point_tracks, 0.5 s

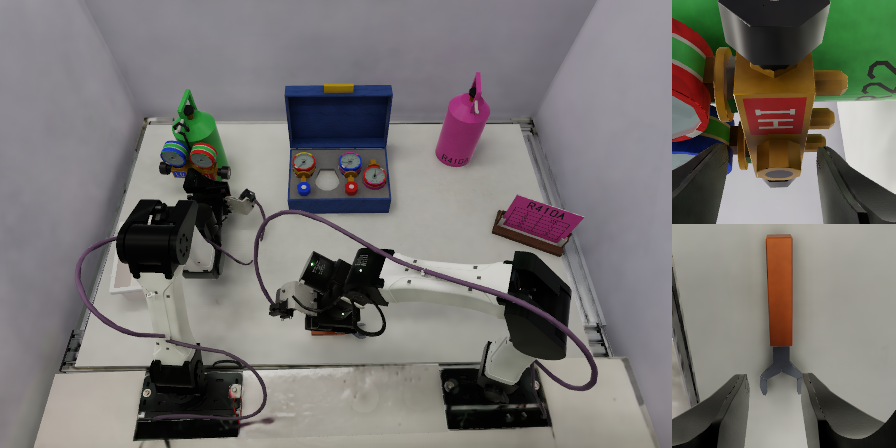R 3 200 879, -33 49 80, -3 -86 51, 27. L -344 -109 1063, -12 -83 55, 1 55 83, 45. Camera 939, 0 -52 -85
0: (359.7, 301.2, 0.783)
1: (337.9, 333.1, 0.867)
2: (337.1, 310.6, 0.891)
10: (194.2, 219.7, 0.997)
11: (200.6, 188.0, 1.090)
12: (193.4, 171.3, 1.036)

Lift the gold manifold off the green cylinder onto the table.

0: (359.7, 301.2, 0.783)
1: (337.9, 333.1, 0.867)
2: (337.1, 310.7, 0.891)
10: (194.0, 217.4, 1.008)
11: (200.5, 184.9, 1.098)
12: (193.3, 169.1, 1.044)
